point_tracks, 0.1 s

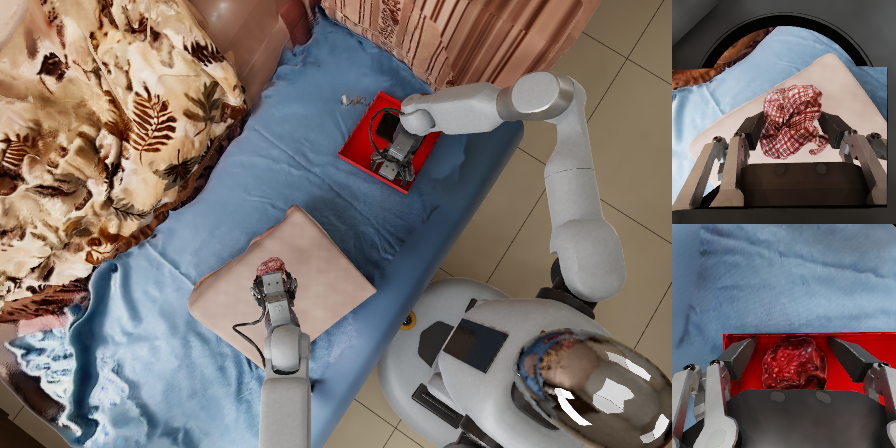R 152 -136 1530, -20 48 86, -86 -51 8, 94. L -169 130 1318, -22 -47 85, 97 -19 15, 71. Camera 1517, 0 -17 -99
0: (398.2, 155.9, 1.427)
1: (402.4, 188.7, 1.525)
2: (370.0, 169.9, 1.534)
10: (277.0, 301.5, 1.216)
11: (288.7, 270.3, 1.325)
12: (254.1, 277.4, 1.311)

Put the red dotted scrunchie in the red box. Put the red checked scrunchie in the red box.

0: (397.0, 167.7, 1.424)
1: (401.1, 200.3, 1.520)
2: (368.6, 181.5, 1.530)
10: (277.0, 301.7, 1.216)
11: (281.0, 272.0, 1.322)
12: (262.0, 275.8, 1.314)
